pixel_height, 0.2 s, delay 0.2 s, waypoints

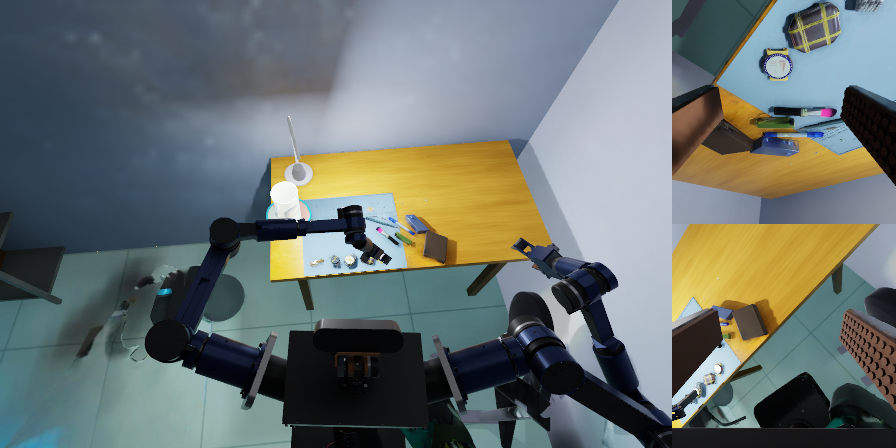R 547 992 456, 1 84 54, 73 36 -58, 75. L 133 1212 574, 28 91 31, -75 1 66, 74. Camera 1332, -1 87 50, 100 2 0

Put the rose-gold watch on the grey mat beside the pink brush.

done
